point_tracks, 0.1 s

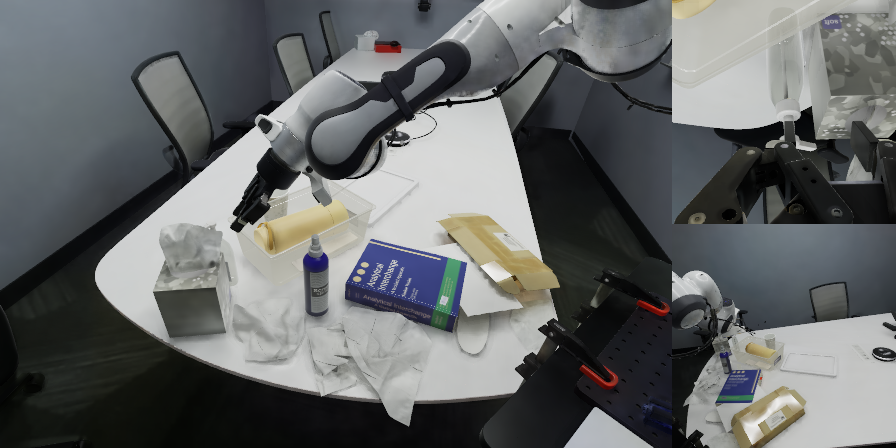R -196 -9 745, -64 68 35, 14 55 -82, 47. Camera 614, 2 -82 -57
0: (273.1, 176.1, 0.702)
1: (239.9, 210.9, 0.772)
2: (237.3, 229.1, 0.717)

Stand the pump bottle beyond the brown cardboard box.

0: (267.6, 173.4, 0.726)
1: (232.4, 206.3, 0.791)
2: (231.0, 224.0, 0.737)
